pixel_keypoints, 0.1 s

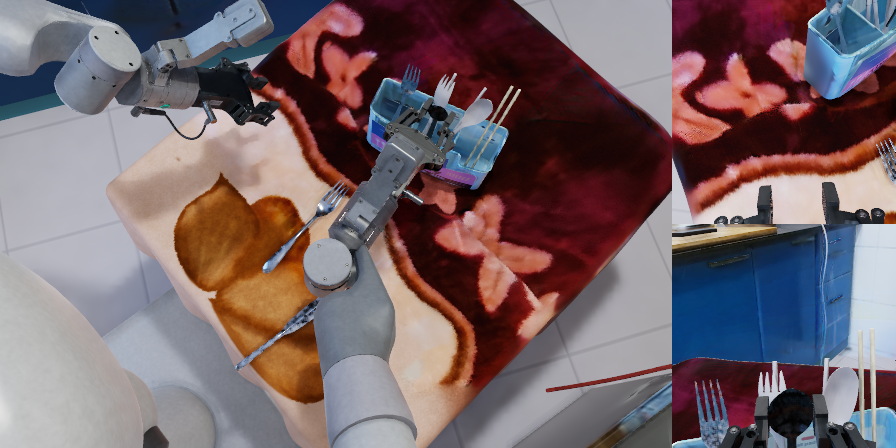R 134 -144 939, 56 -78 27, 83 55 -13, 28. L -99 -174 942, 60 -7 80, 44 86 -26, 33. Camera 1020, 0 -29 -96

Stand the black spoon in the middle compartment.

R555438507589331517615355517 L359296500436334499418282501
